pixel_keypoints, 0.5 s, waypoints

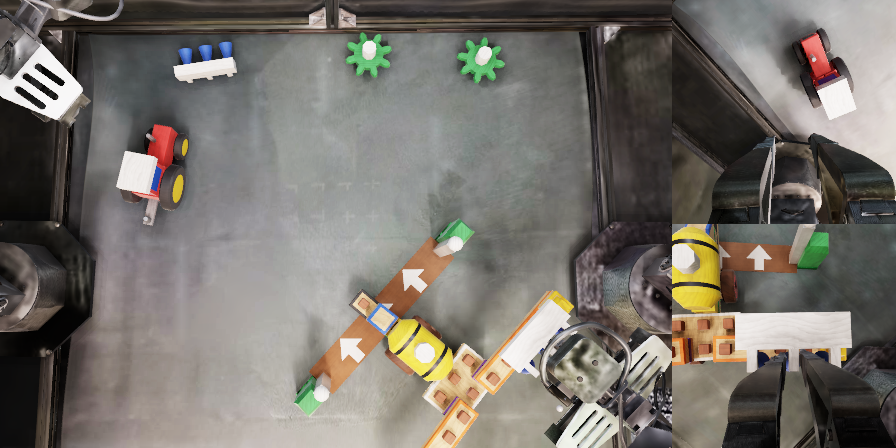R 259 152 654, -27 -27 92, 66 -75 -2, 8. L -327 -142 647, 1 13 99, 82 56 -8, 27. Camera 861, -1 -12 -99

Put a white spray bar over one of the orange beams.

R806791551717719537727700540 L161257500241338500208302500
